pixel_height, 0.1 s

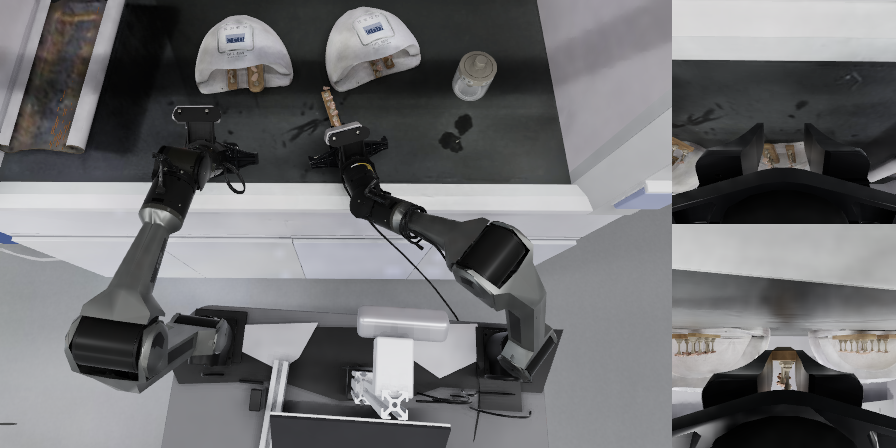R 3 811 475, -26 36 90, -96 0 -28, 18. L -226 756 389, 0 85 53, -100 0 -1, 39. Camera 852, 0 95 31, 100 0 0

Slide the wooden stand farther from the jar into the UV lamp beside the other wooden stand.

R359129036500496499486 L222156096500500500501
